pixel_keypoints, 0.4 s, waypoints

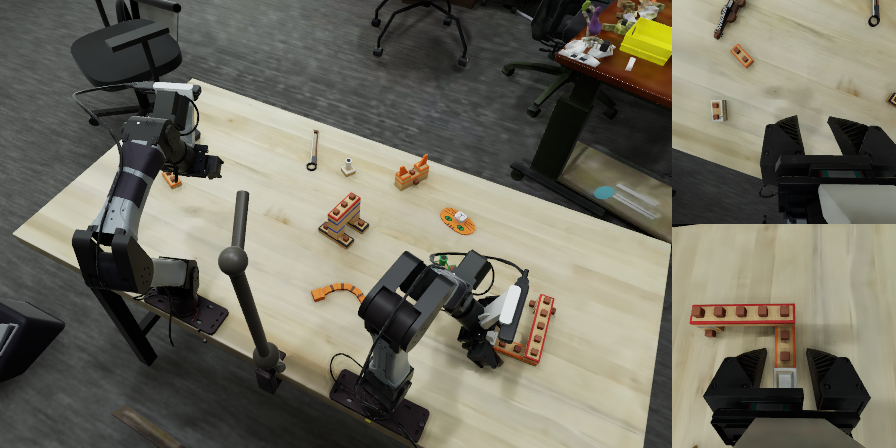R 368 264 1130, 70 60 39, -41 78 -48, 64. L -315 -121 1190, 7 16 99, 99 11 -8, 51. Camera 1064, 0 -63 -78

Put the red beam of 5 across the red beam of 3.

R635635502672651505662706503 L345399500376424500350419500
